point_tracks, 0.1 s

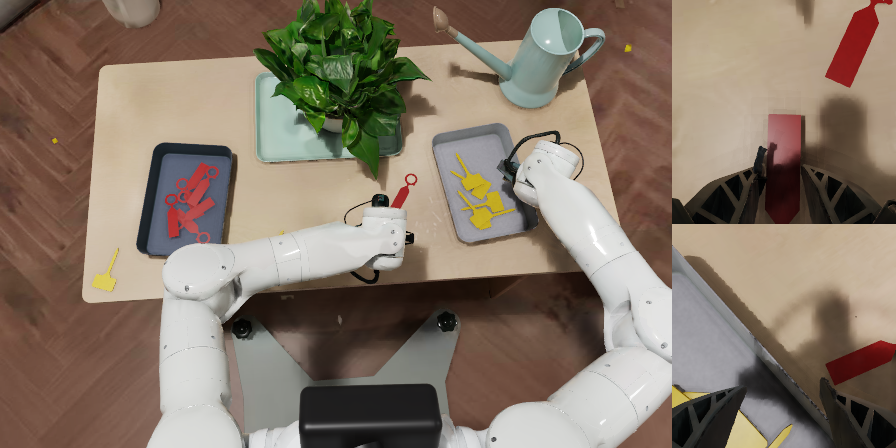R 409 -79 1190, 20 -1 98, 86 49 -17, 48. L 81 29 1195, 2 2 100, 100 6 -2, 24. Camera 1177, 0 -31 -95
0: (534.2, 183.5, 1.072)
1: (511.3, 179.8, 1.196)
2: (540.0, 194.8, 1.184)
10: (376.6, 237.6, 1.075)
11: (383.6, 237.9, 1.194)
12: (363.3, 236.6, 1.195)

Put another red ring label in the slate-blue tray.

0: (534.1, 183.0, 1.072)
1: (511.2, 179.5, 1.196)
2: (539.7, 194.4, 1.184)
10: (378.6, 232.3, 1.046)
11: (382.6, 232.4, 1.166)
12: (368.6, 231.5, 1.167)
